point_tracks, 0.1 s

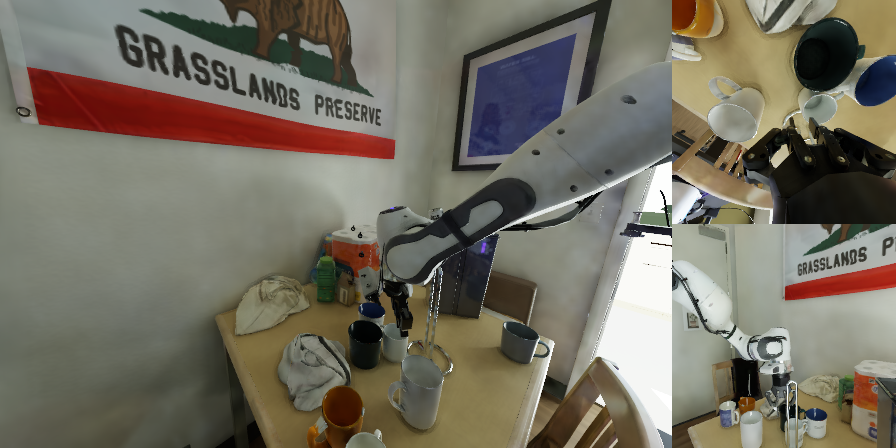R 188 296 600, 14 96 22, 1 -23 97, 32. Camera 544, 1 -98 -21
0: (398.8, 290.4, 0.573)
1: (404.9, 334.8, 0.575)
2: (399.5, 322.0, 0.625)

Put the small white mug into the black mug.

0: (395.7, 289.1, 0.586)
1: (402.3, 333.2, 0.584)
2: (397.9, 321.1, 0.634)
